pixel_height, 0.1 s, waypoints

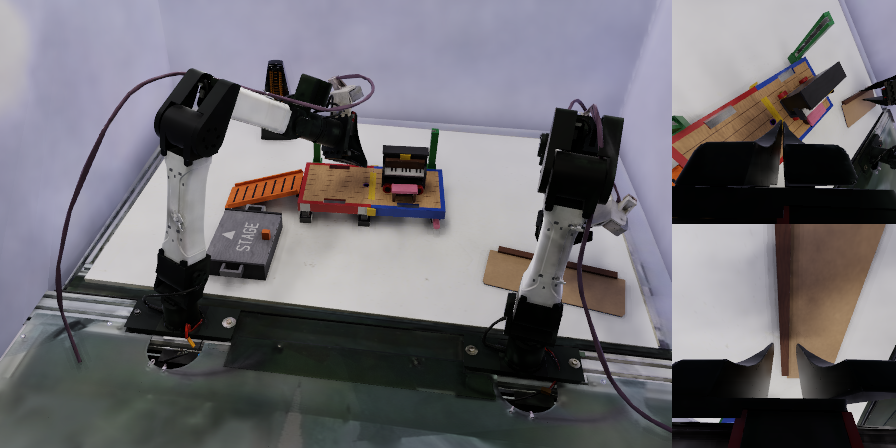R 438 820 921, 34 94 -7, -35 5 -94, 35. L 61 738 1125, 75 51 42, 65 -43 -63, 0. Camera 863, 0 63 77, 100 0 0

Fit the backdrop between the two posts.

R551256026500499500501 L362159125500500500500
